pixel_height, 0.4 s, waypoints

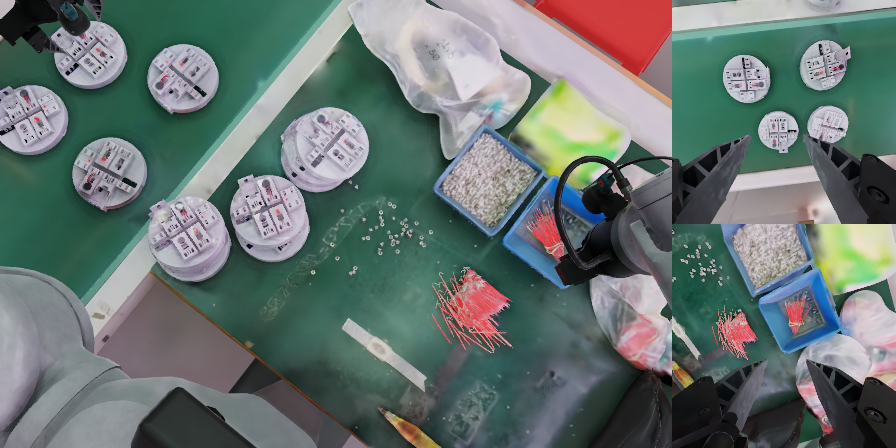R 310 825 116, 0 100 -1, 90 1 44, 44. L -338 813 415, 1 100 0, -70 1 -72, 59. Camera 965, 0 98 19, 100 0 0

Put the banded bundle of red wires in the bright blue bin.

R590260141500500499501 L075030152500500500501
